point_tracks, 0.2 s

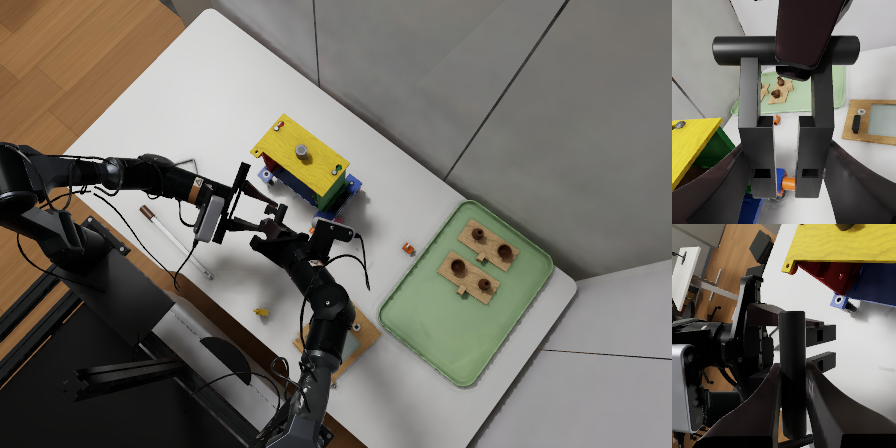R -111 8 939, -49 -55 67, 70 21 68, 16. L -137 -16 998, 92 34 21, -37 93 9, 50. Camera 1191, 0 -22 -98
0: (305.0, 267.9, 0.858)
1: (267.8, 226.1, 0.927)
2: (283.1, 230.2, 0.952)
10: (206.6, 194.0, 0.973)
11: (259.7, 232.3, 1.001)
12: (272.4, 199.2, 0.995)

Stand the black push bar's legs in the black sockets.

0: (304.8, 268.0, 0.858)
1: (271.3, 227.1, 0.932)
2: (279.8, 229.3, 0.946)
10: (206.5, 194.0, 0.973)
11: (262.9, 223.9, 1.000)
12: (269.1, 207.6, 0.997)
